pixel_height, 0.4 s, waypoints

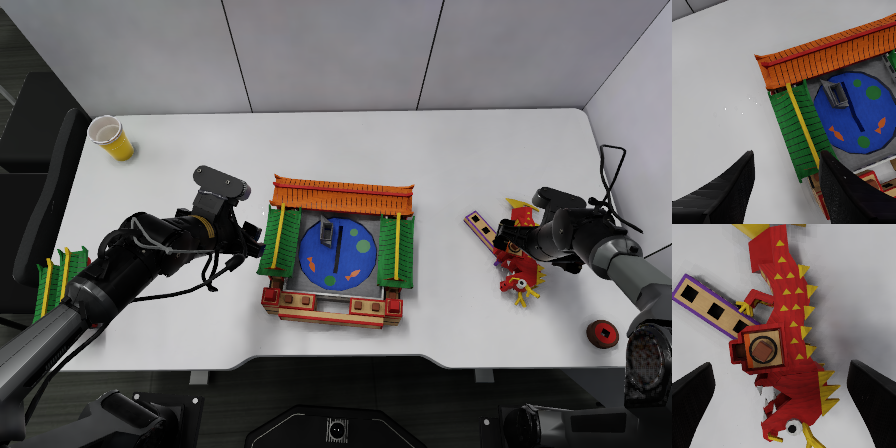R 346 765 302, 6 97 24, 93 3 -36, 99. L -167 647 296, 23 85 47, 90 -1 -43, 48. Camera 852, -2 91 42, 100 2 0

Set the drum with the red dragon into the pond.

R562263100486576523501 L241228204501500500501
